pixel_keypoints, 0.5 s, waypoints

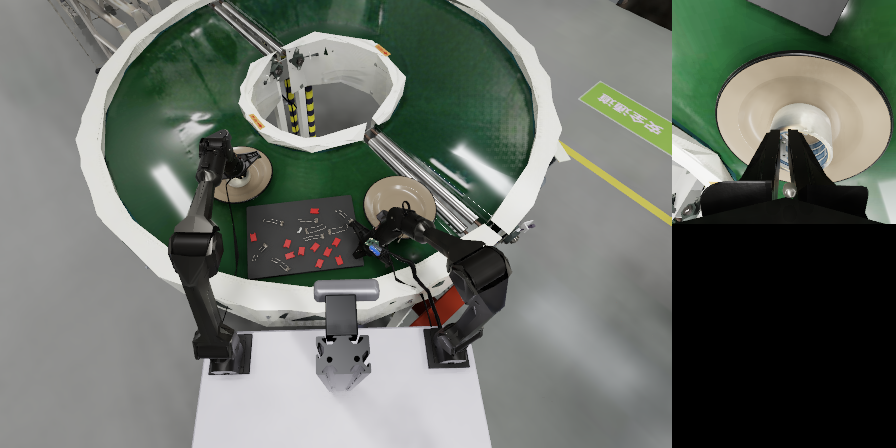R 63 93 1042, -44 45 78, -65 -76 6, 0. L -293 -153 1071, -2 12 99, -87 49 -8, 6. Camera 997, 0 -46 -89

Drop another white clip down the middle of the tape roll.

R542523509523552508519544509 L384390524392400522397396520
